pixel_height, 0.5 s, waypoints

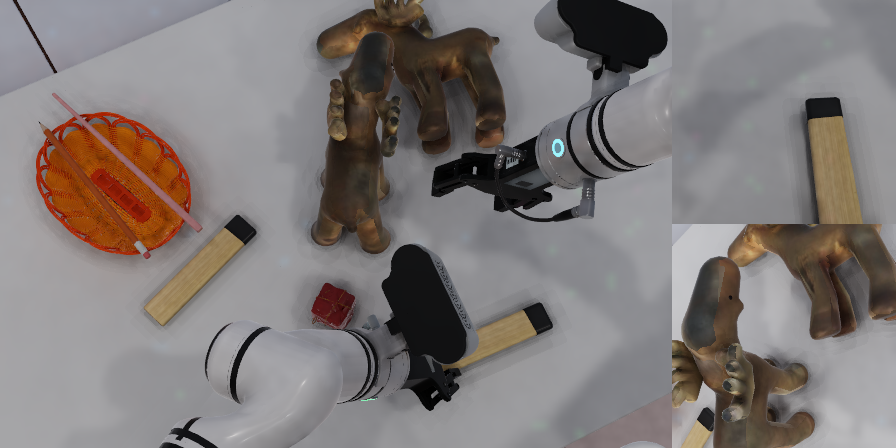R 125 860 322, -39 91 10, 91 40 -7, 60. L 103 980 193, 46 87 20, 40 -1 -92, 28. Camera 1002, 0 95 32, 100 0 0

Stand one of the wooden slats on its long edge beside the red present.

R480271128486499520475 L435359048492484489494
